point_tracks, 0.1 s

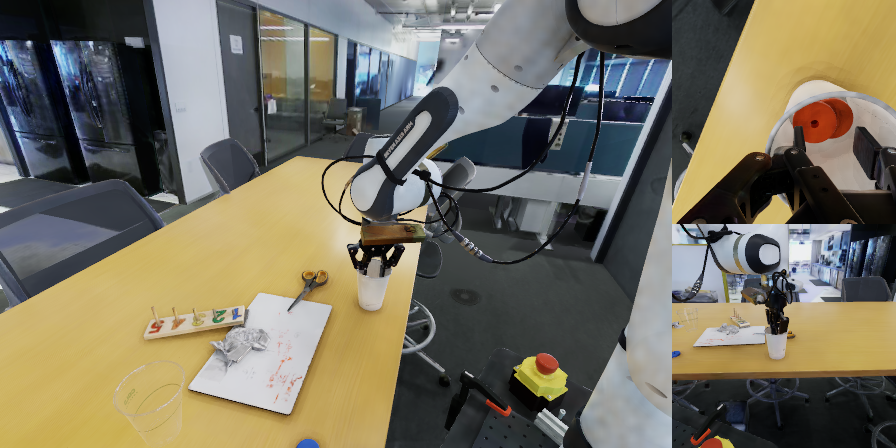R 93 131 820, -3 90 43, -99 3 -14, 41. Camera 547, 3 -90 -42
0: (377.3, 233.8, 0.769)
1: (385.0, 276.1, 0.825)
2: (361.3, 277.4, 0.816)

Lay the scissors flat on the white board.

0: (378.4, 225.1, 0.758)
1: (386.0, 268.6, 0.813)
2: (361.9, 269.8, 0.805)
